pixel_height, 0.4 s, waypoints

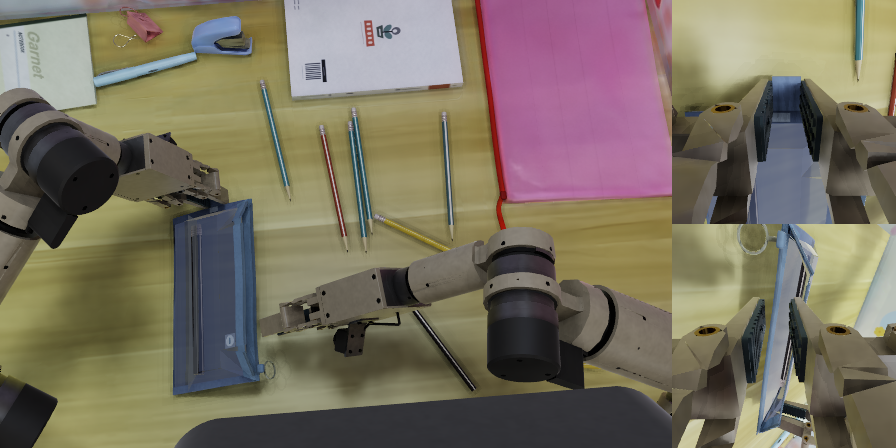R -65 821 175, -73 68 -6, -66 -72 -20, 15. L -157 859 347, 39 91 14, 91 -40 8, 17. Camera 901, 0 94 34, 100 0 0

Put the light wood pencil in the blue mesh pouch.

R324307102510490491505 L212197042500500500483
